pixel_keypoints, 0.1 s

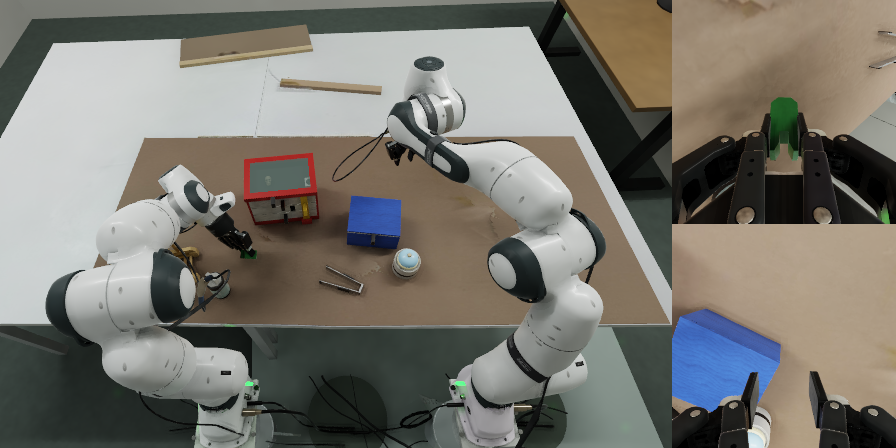R 209 -200 1144, 0 49 87, 94 -31 17, 43. L -280 91 1185, 50 67 55, 76 -4 -65, 25. Camera 1130, -1 -51 -86

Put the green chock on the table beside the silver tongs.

R574363500557409499577399501 L397523484426558492423554482
